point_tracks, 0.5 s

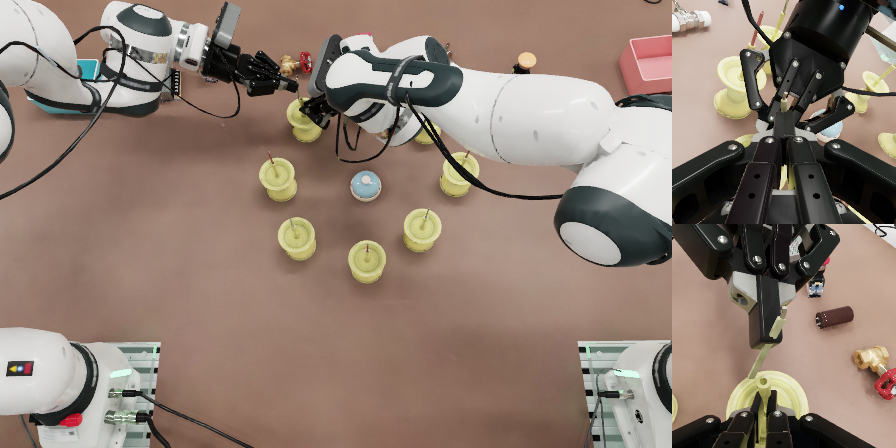R -63 -246 1098, -65 6 76, 26 -92 30, 8. L -89 -277 1036, 92 27 28, -2 75 -66, 3. Camera 1051, -4 -32 -95
0: (343.8, 94.0, 1.008)
1: (304.5, 113.7, 1.094)
2: (308.2, 102.6, 1.103)
10: (233.1, 64.8, 1.003)
11: (291.1, 89.3, 1.029)
12: (292.0, 82.9, 1.044)

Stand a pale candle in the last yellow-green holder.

0: (343.9, 95.0, 1.011)
1: (305.5, 113.1, 1.099)
2: (308.1, 105.1, 1.105)
10: (234.7, 63.8, 1.007)
11: (292.5, 87.8, 1.033)
12: (293.3, 82.0, 1.046)
